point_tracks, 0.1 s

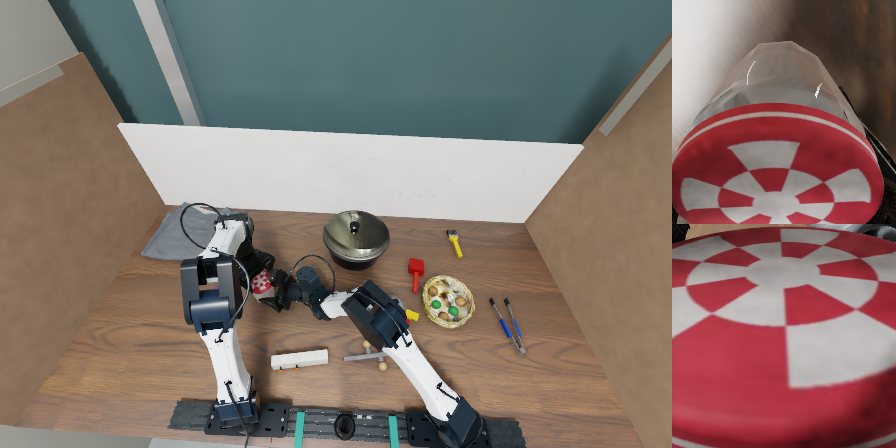R -236 225 925, -96 1 29, 20 -72 66, 74. L -245 183 881, 15 74 65, 56 -61 56, 82. Camera 882, 2 -67 -74
0: (298.8, 292.8, 0.890)
1: (261.1, 303.1, 0.894)
2: (271.3, 278.6, 0.957)
10: (246.6, 255.9, 0.803)
11: (271.1, 269.6, 0.910)
12: (248.4, 292.5, 0.853)

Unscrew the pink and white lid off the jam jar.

0: (298.8, 292.8, 0.890)
1: (262.2, 300.4, 0.901)
2: (270.3, 281.0, 0.950)
10: (246.6, 256.0, 0.803)
11: (269.4, 271.3, 0.905)
12: (250.3, 290.7, 0.857)
